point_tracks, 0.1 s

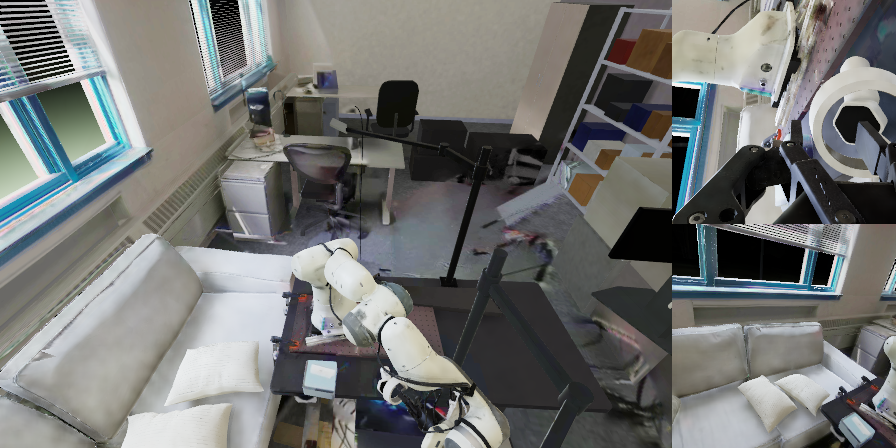R 218 563 1093, -53 -31 79, 24 83 50, 42. Camera 1506, 0 -81 -59
0: (427.5, 419.6, 0.998)
1: (399.4, 386.1, 1.077)
2: (402.0, 396.7, 1.108)

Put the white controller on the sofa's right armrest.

0: (419.9, 410.1, 1.018)
1: (392.7, 378.3, 1.098)
2: (395.6, 389.0, 1.128)
